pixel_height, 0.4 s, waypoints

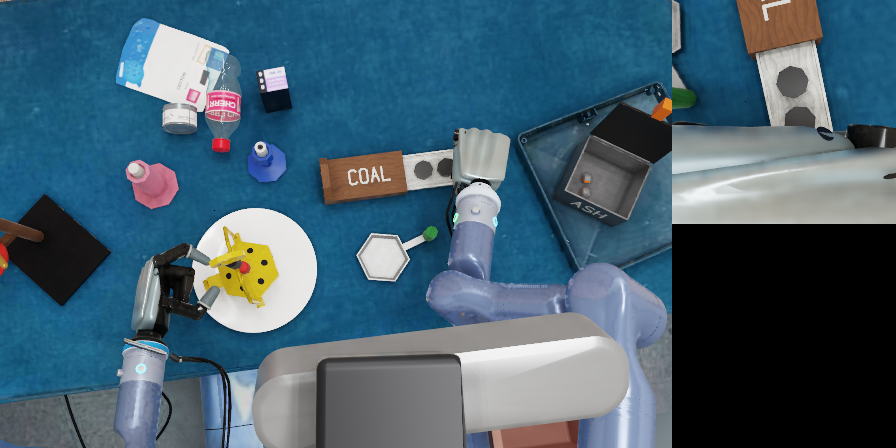R 199 1054 265, -28 96 0, 8 2 100, 37, tips -34 81 131, -33 139 133, -28 83 92, -42 84 79, -72 97 92. L -195 1003 82, 91 26 32, -37 17 91, 34, tips 17 79 125, 15 136 127, 15 85 84, 29 85 71, 58 99 87. Camera 1121, 0 99 16, 100 0 0

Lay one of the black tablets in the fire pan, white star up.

R456167067501502498507t500500500i500500500l500500500 L208278118500500500505t500500500i500499500l500500500
